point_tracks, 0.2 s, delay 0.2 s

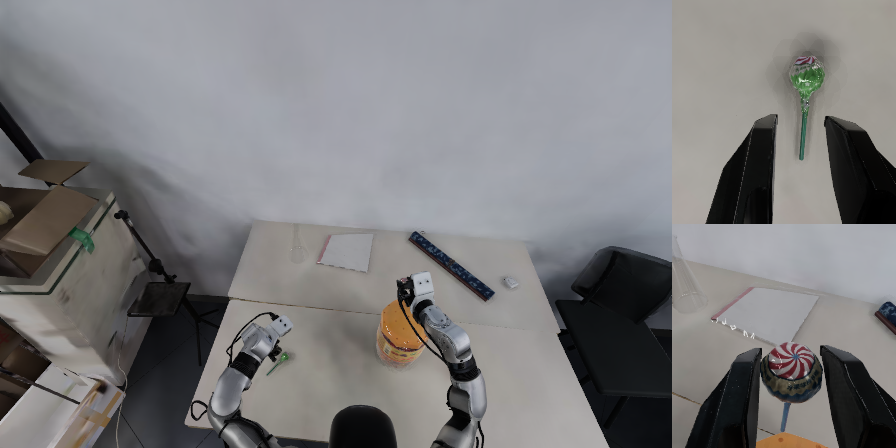R 193 163 895, -28 -46 84, 96 -19 21, 26. L -184 383 970, 21 51 84, 70 52 -49, 21. Camera 1064, 3 -69 -72
0: (426.0, 310.9, 0.794)
1: (396.7, 283.2, 0.890)
2: (411.6, 279.6, 0.900)
10: (260.2, 341.0, 0.870)
11: (280.2, 353.5, 0.960)
12: (272.1, 344.0, 0.980)

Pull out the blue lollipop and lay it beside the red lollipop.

0: (427.4, 310.0, 0.789)
1: (398.7, 282.3, 0.887)
2: (411.8, 279.2, 0.895)
10: (260.2, 341.1, 0.870)
11: (280.2, 353.6, 0.960)
12: (272.0, 344.0, 0.980)
